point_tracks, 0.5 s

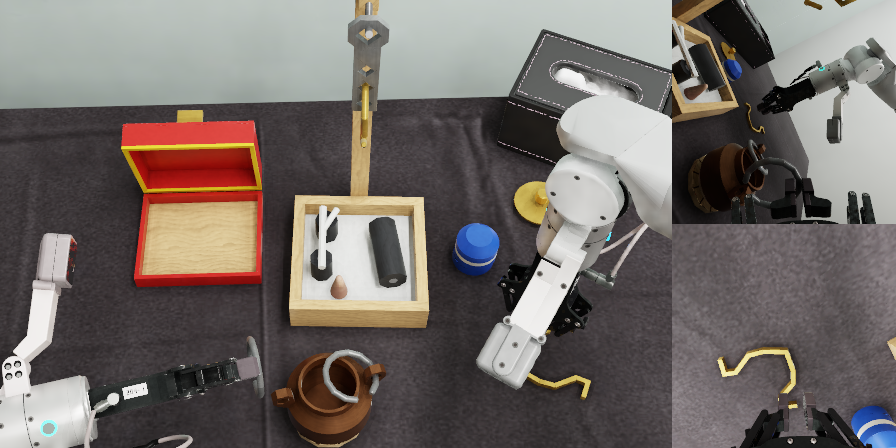R 206 104 880, -2 58 82, -85 -44 29, 15. L -77 128 751, 95 -19 23, 19 -21 -96, 7. Camera 838, 0 -56 -83
0: (559.9, 261.6, 0.782)
1: (548.4, 331.7, 0.875)
2: (518.0, 315.9, 0.885)
10: (113.1, 399.8, 0.723)
11: (250.9, 366.7, 0.738)
12: (248.2, 368.1, 0.764)

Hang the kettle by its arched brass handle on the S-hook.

0: (559.9, 261.6, 0.782)
1: (548.1, 331.5, 0.875)
2: (518.5, 316.2, 0.885)
10: (137.1, 415.4, 0.731)
11: (270.1, 373.3, 0.741)
12: (270.4, 377.7, 0.760)
